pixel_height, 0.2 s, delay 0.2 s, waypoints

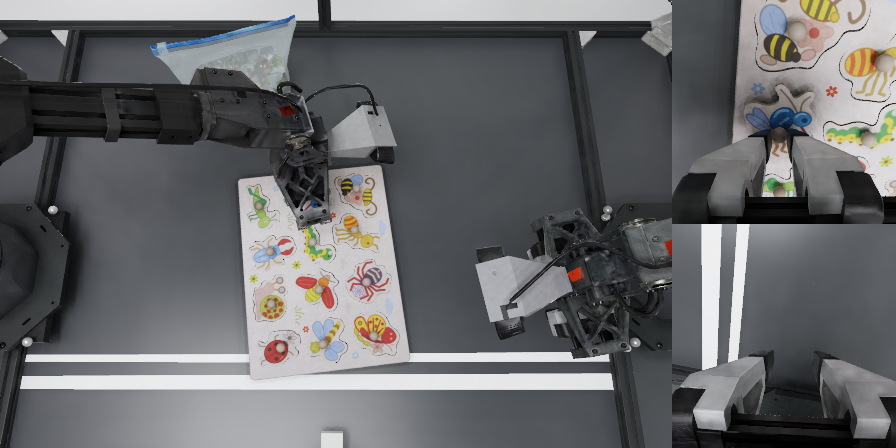R 251 602 91, 1 100 0, -18 0 98, 31. L -53 677 256, -1 100 0, 26 0 -96, 11. Camera 704, -1 96 29, 100 1 0

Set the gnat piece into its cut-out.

R547296102500499500501 L308185043501501497489
